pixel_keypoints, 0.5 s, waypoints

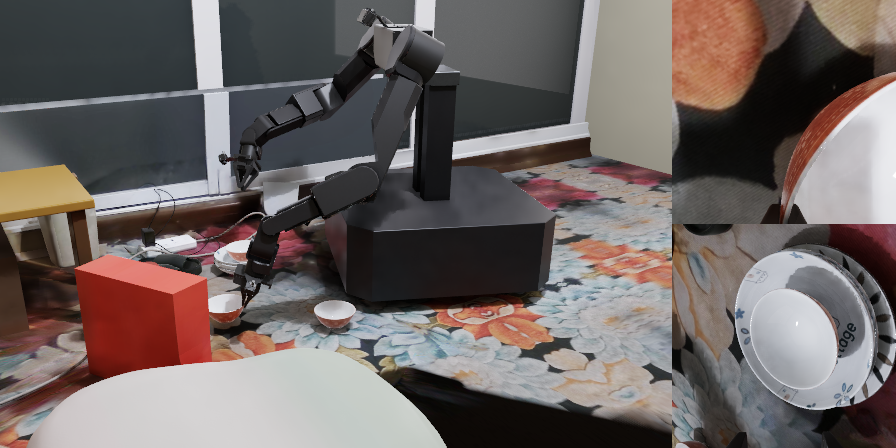R -310 -126 2245, -18 95 -26, 24 29 93, 27. L -243 210 1810, -33 88 33, -94 -32 -10, 3. Base. Camera 890, 0 -94 -34

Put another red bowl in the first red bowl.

R415393500403438498410448502 L421512510404567511409570510 B500500501
